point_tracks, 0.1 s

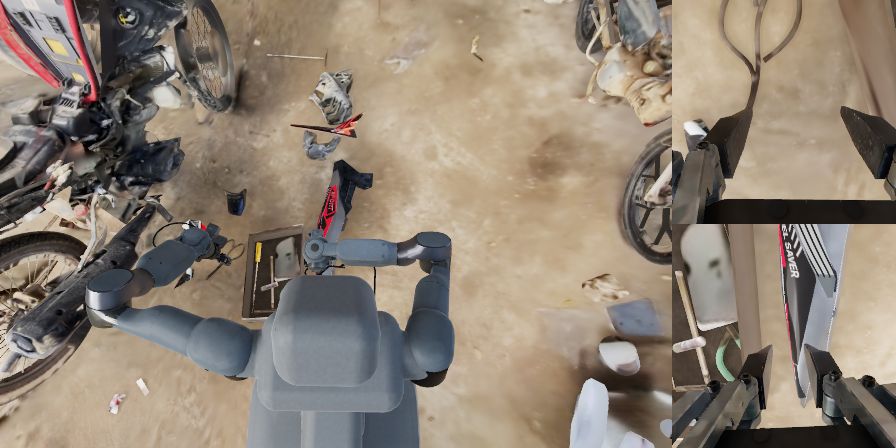R -79 170 1355, -7 29 95, 100 4 6, 28. L -478 156 1430, -1 33 94, 93 36 -12, 69. Camera 1522, -1 -39 -92
0: (316.5, 260.9, 1.240)
1: (310.1, 266.4, 1.353)
2: (322.1, 266.8, 1.356)
10: (212.9, 254.0, 1.317)
11: (231.8, 265.0, 1.425)
12: (213.0, 257.1, 1.435)

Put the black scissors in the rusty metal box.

0: (325.1, 261.3, 1.235)
1: (318.0, 267.0, 1.348)
2: (330.0, 267.3, 1.351)
10: (209.5, 252.4, 1.358)
11: (223.9, 266.5, 1.464)
12: (207.1, 255.3, 1.473)
